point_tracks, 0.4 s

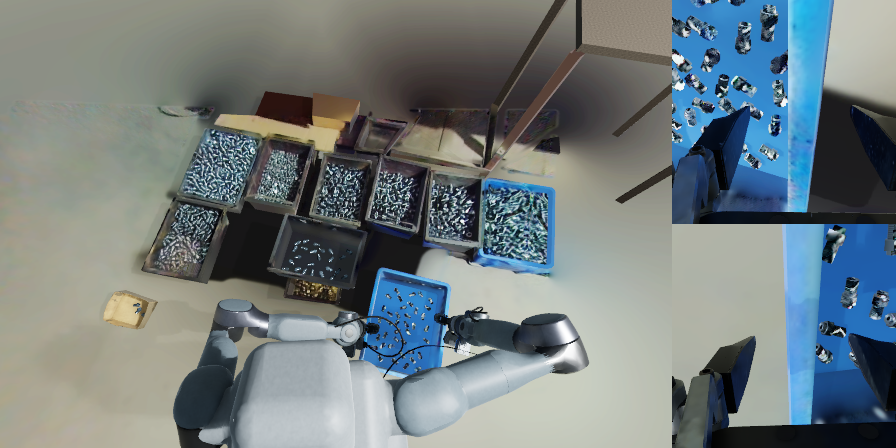R 431 382 1394, -7 13 99, -96 -28 -3, 64. L 132 404 1380, 35 21 91, -92 -8 38, 66. Camera 1516, 1 -40 -92
0: (454.9, 323.2, 1.276)
1: (452.8, 321.6, 1.395)
2: (432.9, 315.9, 1.393)
10: (360.2, 327.1, 1.270)
11: (358.8, 323.1, 1.396)
12: (379.3, 327.2, 1.363)

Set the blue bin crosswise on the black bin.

0: (455.3, 322.6, 1.277)
1: (453.3, 320.8, 1.397)
2: (433.1, 315.1, 1.394)
10: (360.5, 327.6, 1.269)
11: (358.9, 323.7, 1.395)
12: (379.7, 328.0, 1.362)
